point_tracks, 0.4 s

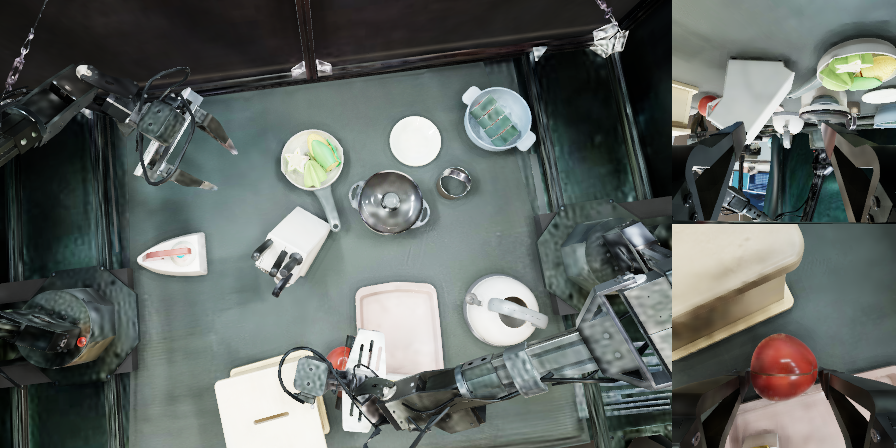R 20 248 756, -29 6 96, 19 -98 12, 61. L -188 -92 703, 73 47 50, 46 -88 15, 61. Camera 820, -1 -14 -99
0: (372.2, 384.9, 0.642)
1: (342.9, 388.5, 0.751)
2: (351.4, 341.6, 0.761)
10: (151.8, 124.9, 0.643)
11: (233.4, 146.4, 0.709)
12: (208.6, 189.1, 0.697)

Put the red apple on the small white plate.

0: (371.1, 383.9, 0.644)
1: (343.2, 383.5, 0.755)
2: (350.2, 344.7, 0.763)
10: (151.8, 124.8, 0.643)
11: (233.5, 146.3, 0.709)
12: (208.5, 189.3, 0.697)
